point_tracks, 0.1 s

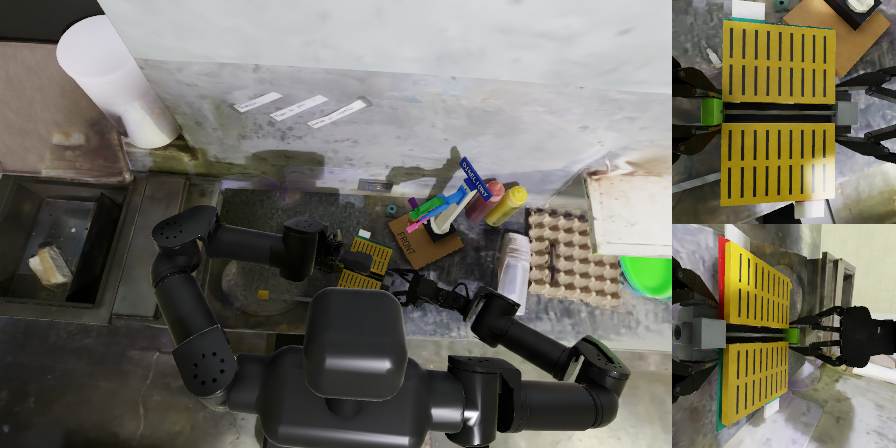R 149 168 1155, -83 -20 52, 35 -92 20, 48. L 8 113 1148, 25 30 92, -34 92 -21, 24. Camera 1284, 1 -34 -94
0: (426.0, 293.2, 1.093)
1: (383.3, 292.3, 1.148)
2: (390.7, 270.4, 1.162)
10: (327.7, 253.3, 1.037)
11: (336.2, 270.0, 1.143)
12: (341.4, 255.9, 1.152)

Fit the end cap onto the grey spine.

0: (426.0, 293.2, 1.093)
1: (385.8, 285.1, 1.153)
2: (388.3, 277.5, 1.157)
10: (327.7, 253.4, 1.037)
11: (337.7, 266.2, 1.146)
12: (340.0, 259.7, 1.150)
